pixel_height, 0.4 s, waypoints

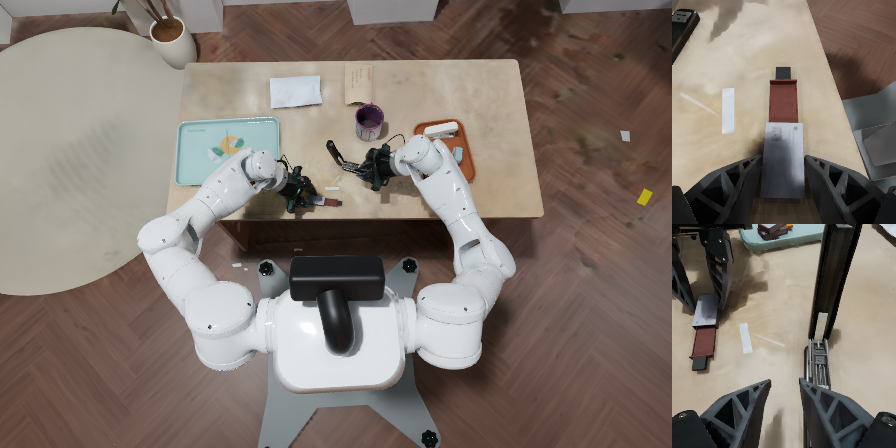R 73 1127 519, -64 75 17, 25 -1 97, 21. L -81 1176 451, 59 80 -8, -14 0 -99, 30. Camera 1189, -1 95 30, 100 1 0

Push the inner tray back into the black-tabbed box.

R345202023502485513514 L313199013500500500490
